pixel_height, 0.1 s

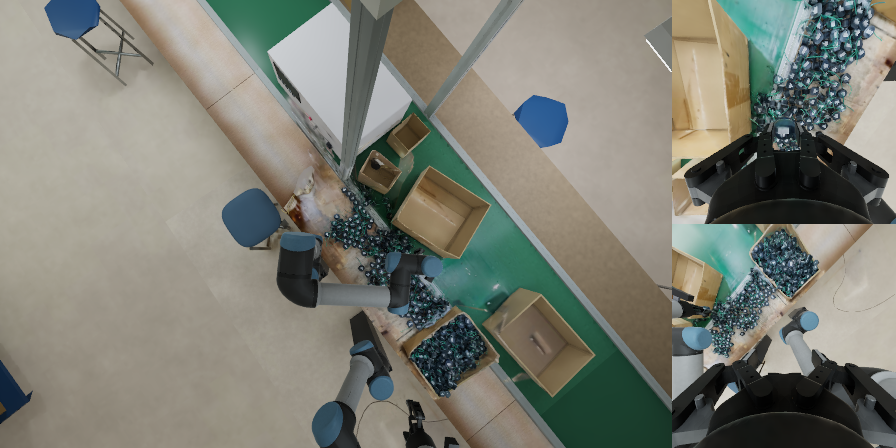R 218 830 -537, 0 100 0, -11 0 -99, 85. L 345 1249 -101, 0 100 0, -52 0 -85, 32. Camera 1510, 0 100 5, 100 0 0

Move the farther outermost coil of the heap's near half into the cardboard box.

L428282263500511500468
